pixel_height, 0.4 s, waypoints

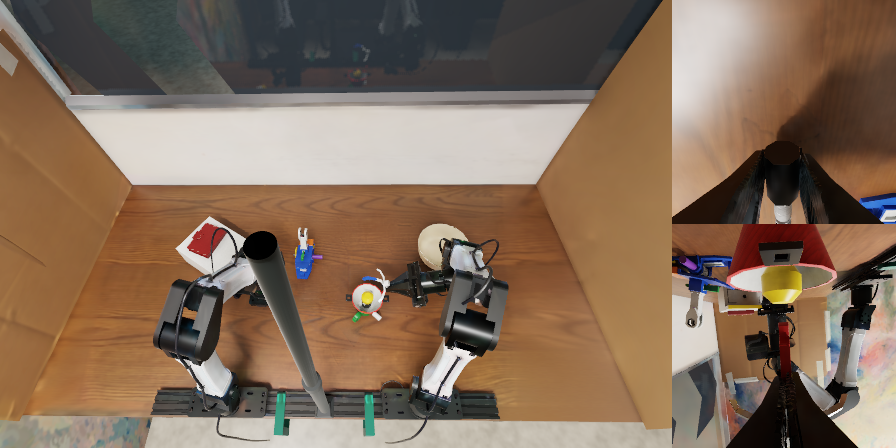R 129 838 350, -95 32 1, -1 0 -100, 6. L -219 984 381, 1 100 4, 4 -4 100, 20. Camera 1017, -1 83 55, 100 1 0

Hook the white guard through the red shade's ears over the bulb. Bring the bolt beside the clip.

R388288179500500500494 L269302017495501500480
